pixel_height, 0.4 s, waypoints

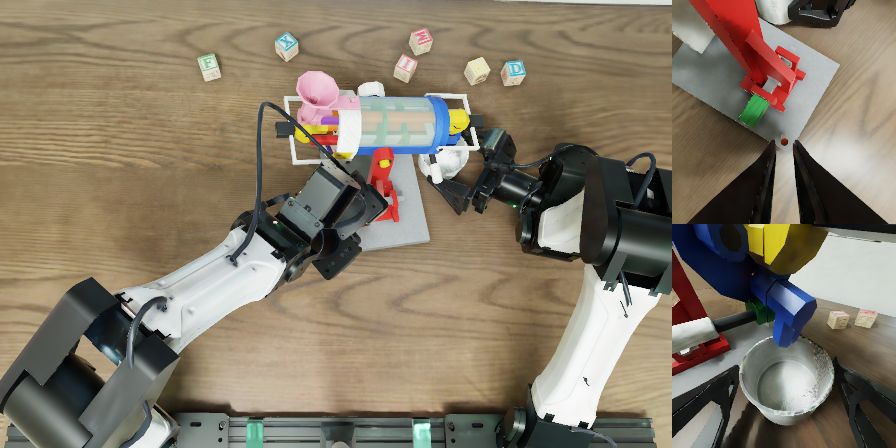R 213 824 390, -84 17 52, 53 1 85, 93. L 40 797 248, 38 87 31, 64 0 -77, 19. Camera 856, 3 95 32, 100 -4 0

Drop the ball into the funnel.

R448156036501500500501 L344235054500500500499
